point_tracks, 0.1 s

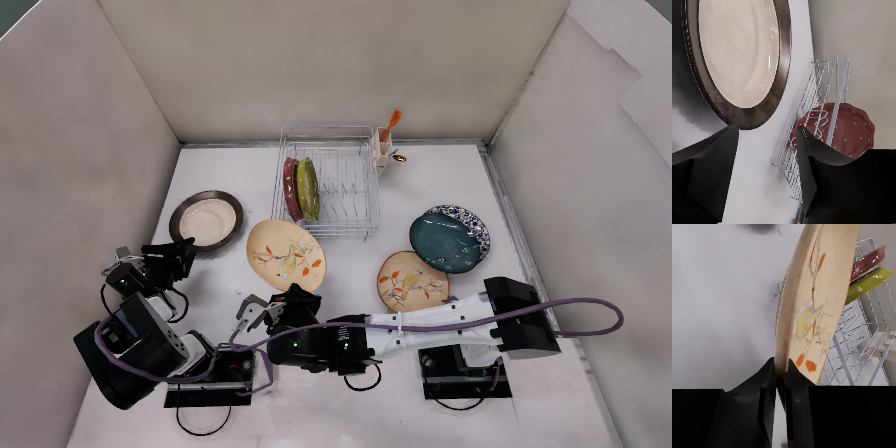R -94 142 681, -52 -46 71, 40 -87 -27, 8. L -397 64 845, -3 -63 77, 22 -76 -61, 47. Camera 852, 0 -52 -86
0: (319.6, 327.8, 0.595)
1: (290.4, 294.4, 0.685)
2: (295.1, 283.9, 0.677)
10: (172.3, 282.2, 0.752)
11: (187.9, 238.5, 0.825)
12: (189.7, 256.3, 0.866)

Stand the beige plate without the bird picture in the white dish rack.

0: (327.6, 306.5, 0.565)
1: (298.6, 268.0, 0.651)
2: (303.8, 260.7, 0.646)
10: (179.2, 285.0, 0.767)
11: (196.3, 245.3, 0.852)
12: (202.0, 264.7, 0.887)
